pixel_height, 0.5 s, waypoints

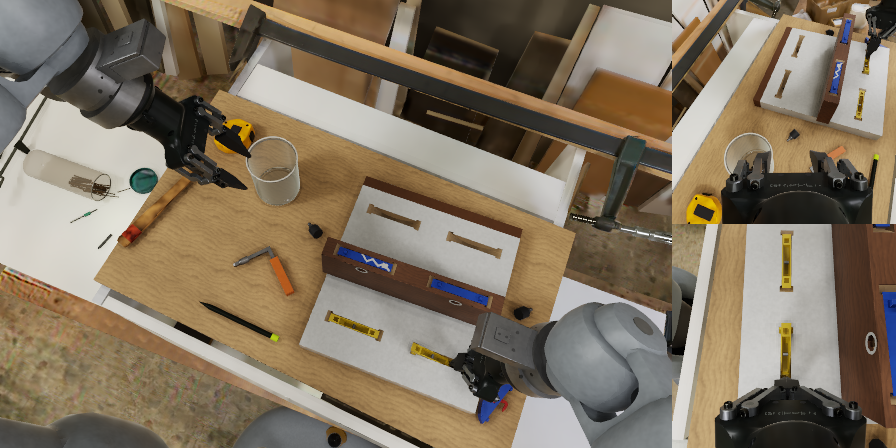R 173 752 78, -25 96 9, 35 0 94, 0. L -124 589 313, 53 85 -3, -4 0 -100, 47. Camera 1161, 0 93 37, 100 0 0

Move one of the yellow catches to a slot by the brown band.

R449359432500499500527 L244169573500500500501
